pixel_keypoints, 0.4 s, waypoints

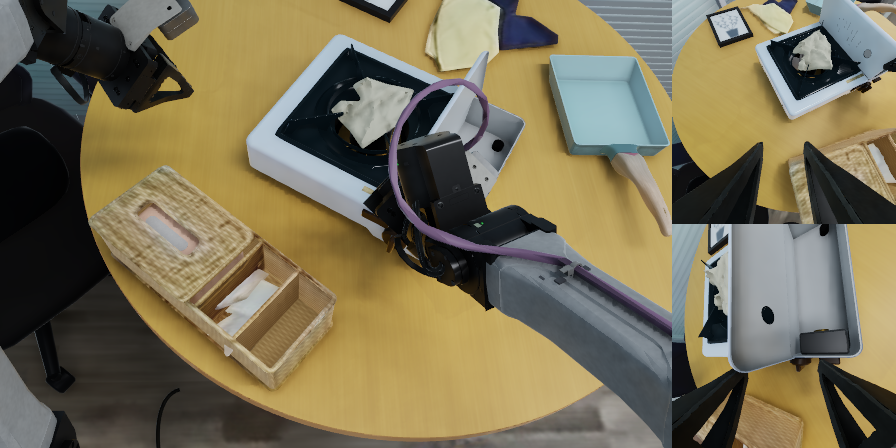R 93 -18 725, -9 -19 98, 73 66 19, 71. L -194 -174 690, 51 6 86, 56 73 -39, 40. Camera 749, 6 -49 -87

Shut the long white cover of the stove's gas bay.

R641490497584423491625485497 L251233500350307500328260500
